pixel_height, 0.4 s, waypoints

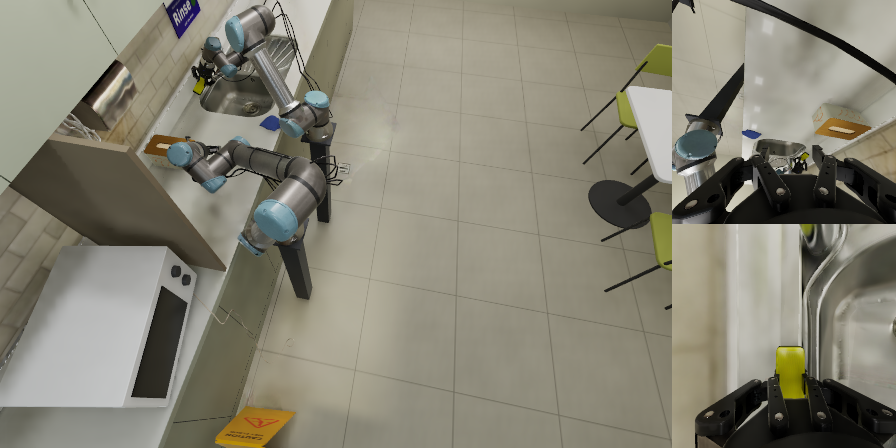R -778 1255 1620, -52 85 10, 83 53 -16, 34. L -523 1015 908, -9 71 70, -99 0 -12, 71. Camera 1293, 0 87 49, 100 0 0

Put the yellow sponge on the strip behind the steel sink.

R201085033500500500466 L207150278500500500499
